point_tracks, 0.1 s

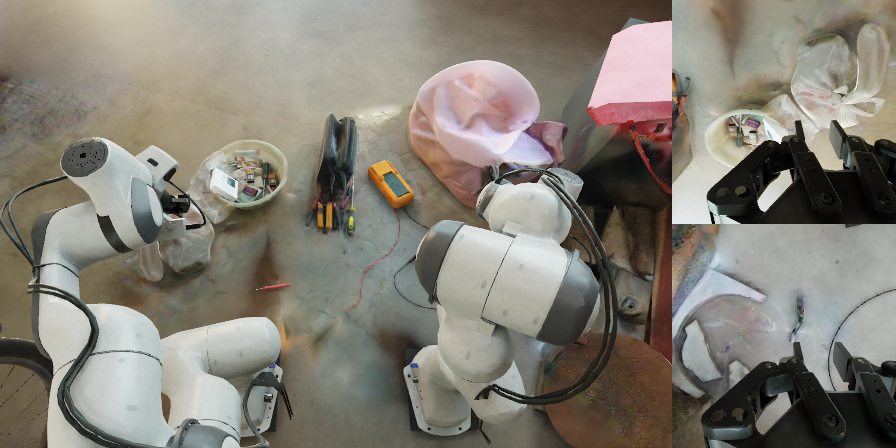R 468 141 1044, -6 72 69, -98 -18 9, 35. L -386 -24 890, -5 22 97, -99 13 -8, 31. Camera 1117, 1 -46 -89
0: (523.4, 245.8, 0.961)
1: (515.9, 277.2, 1.041)
2: (495.5, 273.4, 1.047)
10: (150.0, 199.1, 0.773)
11: (160.9, 215.0, 0.888)
12: (183.1, 212.2, 0.892)

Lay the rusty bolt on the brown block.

0: (521.9, 253.9, 0.971)
1: (515.0, 285.0, 1.050)
2: (494.7, 282.1, 1.053)
10: (150.0, 199.1, 0.773)
11: (161.0, 215.0, 0.888)
12: (182.9, 212.2, 0.892)
